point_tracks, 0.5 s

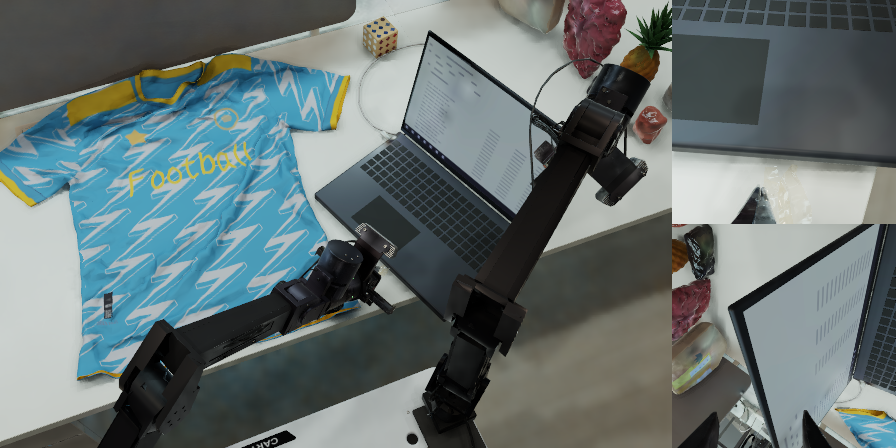R 353 -124 999, 18 -8 98, -67 72 18, 39. L 72 84 1196, 55 -16 82, 72 60 -36, 0. Camera 1115, 0 -51 -86
0: (583.9, 138.1, 0.882)
1: (583.9, 127.3, 0.994)
2: (555.1, 156.5, 1.005)
10: (339.7, 286.0, 1.097)
11: (379.7, 273.9, 1.193)
12: (371.5, 267.0, 1.200)

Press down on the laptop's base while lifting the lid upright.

0: (584.7, 138.8, 0.883)
1: (583.8, 128.7, 0.996)
2: (555.2, 158.0, 1.006)
10: (334.1, 280.9, 1.059)
11: (379.1, 264.0, 1.148)
12: (370.7, 256.9, 1.155)
